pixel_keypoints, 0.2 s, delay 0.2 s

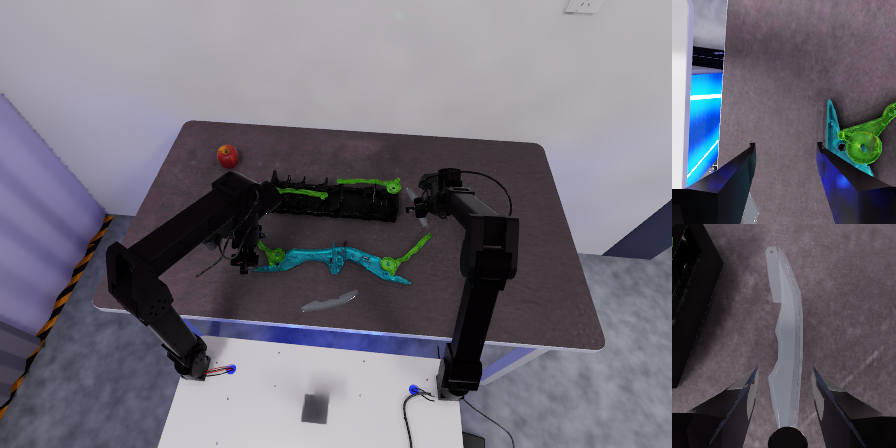R 282 -48 1114, -11 4 99, 99 -12 11, 36. L -217 87 881, -15 62 77, -5 -78 62, 42. Camera 941, 0 -57 -82

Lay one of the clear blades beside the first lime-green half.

R603474508578479507598475507 L411508500415538497412566503
